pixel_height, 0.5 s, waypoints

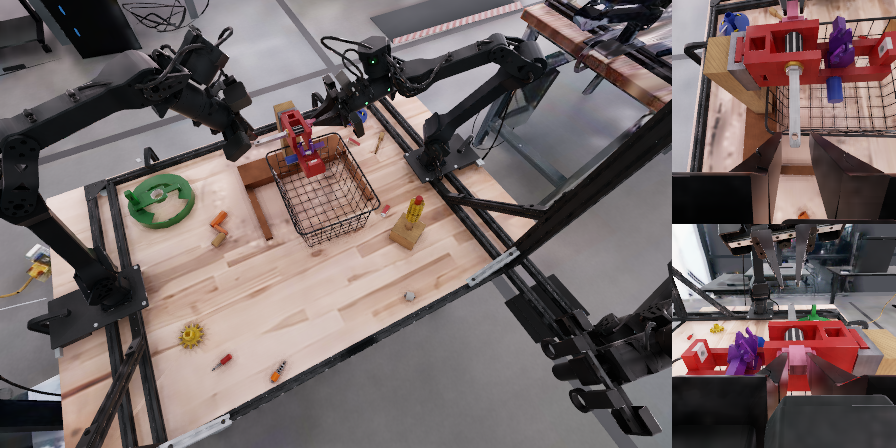R -45 538 595, -88 25 -41, -42 -1 91, 11. L -187 512 525, 47 82 34, 42 13 -90, 19. Camera 774, 1 87 50, 100 -1 0

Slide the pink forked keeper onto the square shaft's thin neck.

R316121234500499500515 L250133262500500500501
